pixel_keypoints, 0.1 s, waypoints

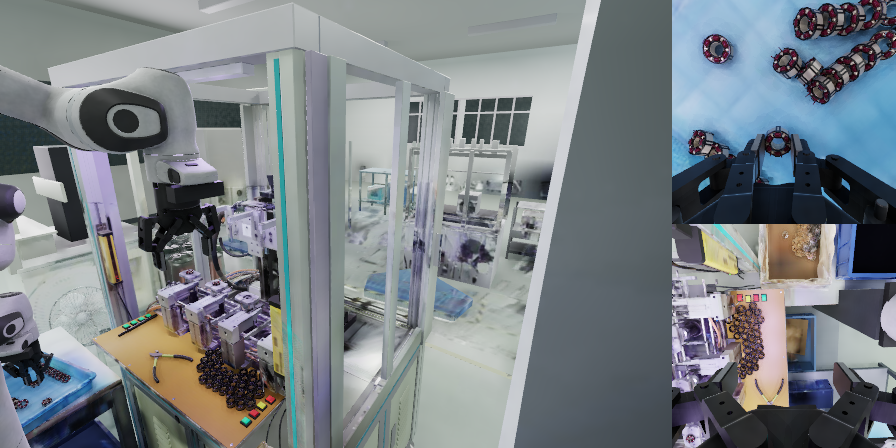R -293 68 619, -2 96 29, -58 23 -78, 85. L -1060 543 1115, -1 96 28, -93 10 -36, 24. Camera 897, 0 -96 -29

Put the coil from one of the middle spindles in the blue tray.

L196691512202735517209732509
